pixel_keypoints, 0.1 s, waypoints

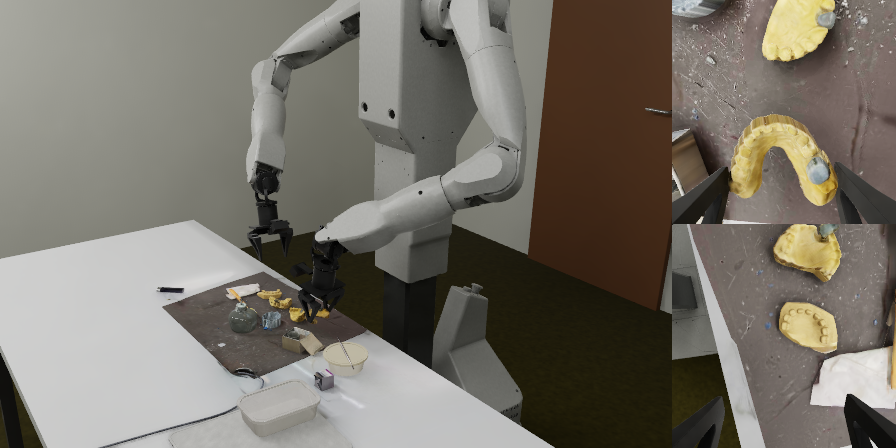R -183 89 2063, 12 99 10, -90 15 -41, 74. L -45 232 1840, -13 88 45, 69 -24 68, 63. Base. Head 0 57. Camera 901, 0 -94 -34

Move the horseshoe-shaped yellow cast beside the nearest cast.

R433483501454540501421548500 L488578501492630498474642504 B500500500 E500501
